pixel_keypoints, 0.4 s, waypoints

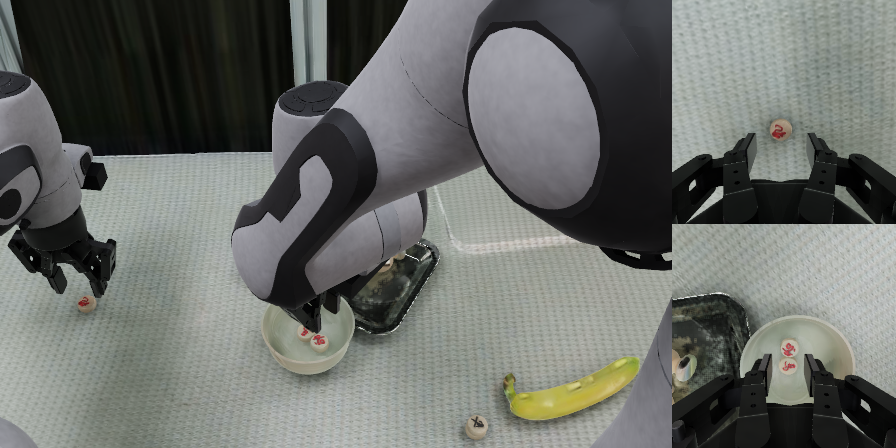R -17 108 892, 0 68 73, -61 58 -54, 30. L -350 81 970, 0 69 73, 99 9 -9, 46. Camera 816, 0 -68 -73

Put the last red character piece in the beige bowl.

R574501475579581479555623475 L227522528259608528242606524
